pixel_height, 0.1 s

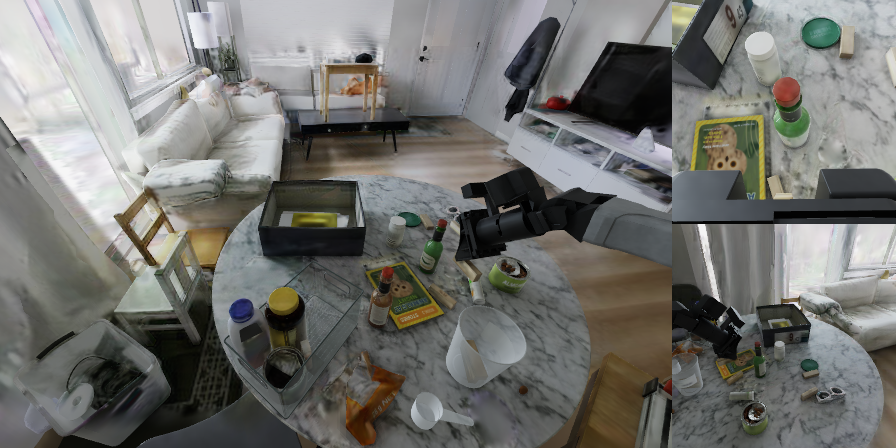R 310 443 448, -25 77 59, 95 8 29, 13. Camera 589, 2 62 79, 100 -3 0

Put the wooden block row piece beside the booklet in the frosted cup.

R483259209496501494487
